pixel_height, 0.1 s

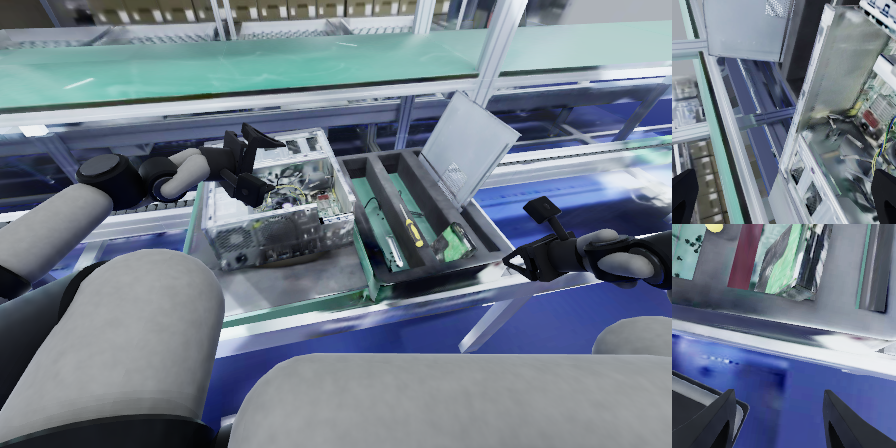R 380 461 346, -23 81 55, 92 -1 39, 45. L -121 309 454, 72 41 56, -32 91 -25, 89. Base. Camera 693, 0 72 69, 100 0 0

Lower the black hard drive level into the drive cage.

R517258232500500500501 L274166383 B508506496
